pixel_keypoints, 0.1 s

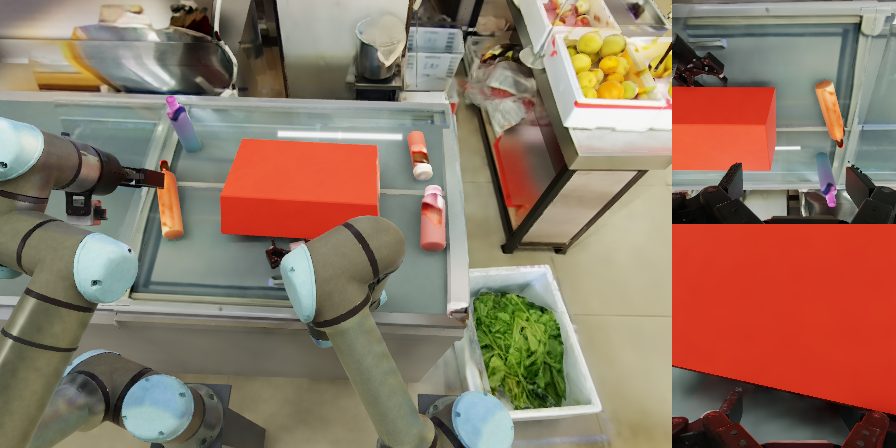R -143 45 1185, -32 -53 79, 95 -21 24, 85. L -384 -82 779, 5 2 100, -100 -5 5, 87. Camera 1056, 0 -53 -85

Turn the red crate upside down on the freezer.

R462560502437529503468519501
